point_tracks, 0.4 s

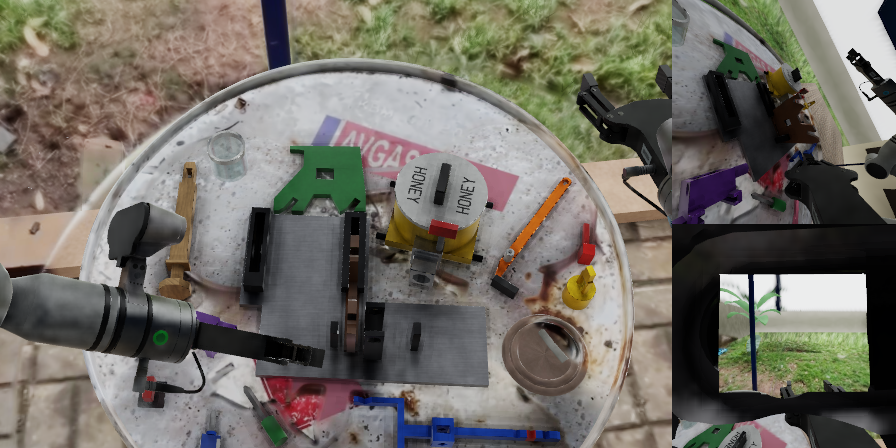R 273 -130 765, -12 -70 70, 99 -12 5, 66. L -22 132 811, 82 24 51, 53 -3 -84, 0. Camera 846, 0 -51 -86
0: (681.9, 169.0, 0.680)
1: (583.8, 90.1, 0.763)
2: (673.3, 80.0, 0.767)
10: (203.5, 336.0, 0.749)
11: (318.7, 358.1, 0.802)
12: (308.4, 356.0, 0.819)

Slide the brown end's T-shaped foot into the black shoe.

10: (212.6, 338.4, 0.756)
11: (326.5, 360.1, 0.809)
12: (316.1, 358.1, 0.825)
